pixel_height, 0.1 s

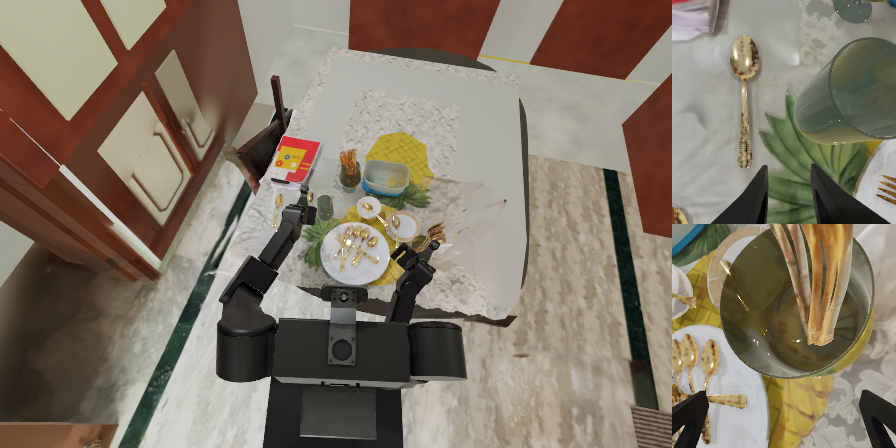R 271 1129 496, 5 80 60, 76 36 -55, 99. L -91 1154 692, 22 82 54, 97 -11 -22, 27. Camera 1248, 1 87 49, 100 -1 0

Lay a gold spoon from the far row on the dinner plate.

L305209087496498492501
